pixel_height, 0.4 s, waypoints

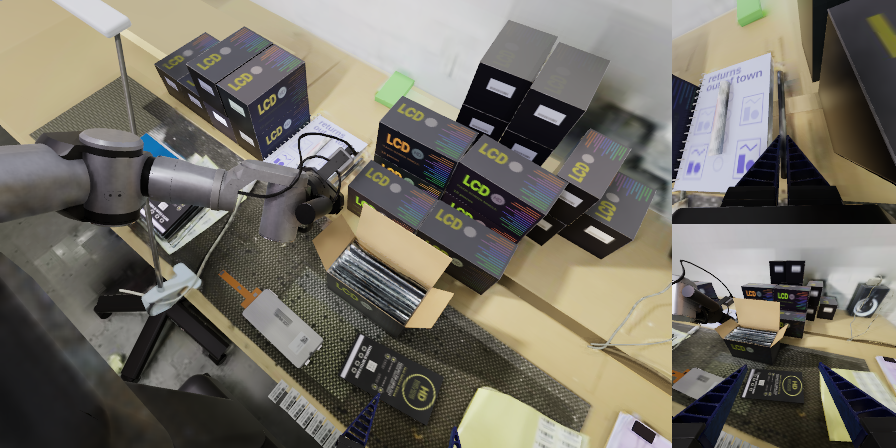R 104 547 2, 37 28 89, 93 -2 -38, 103. L -10 736 494, 32 72 62, 71 26 -66, 10. Camera 749, 0 88 47, 100 0 0

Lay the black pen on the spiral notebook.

L333185027500500500490
